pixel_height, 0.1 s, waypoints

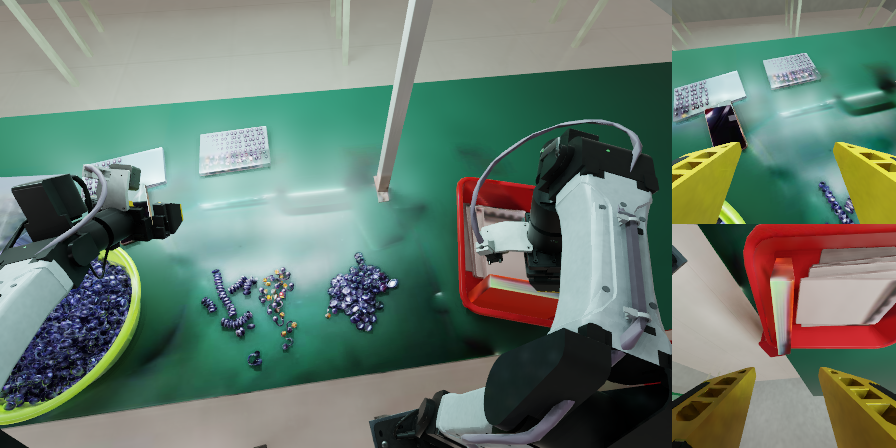R 353 490 217, 38 92 -9, 19 2 98, 62. L -372 518 351, 10 60 79, 99 -3 -11, 94. Camera 705, 0 86 52, 100 0 0

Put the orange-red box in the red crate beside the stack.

done
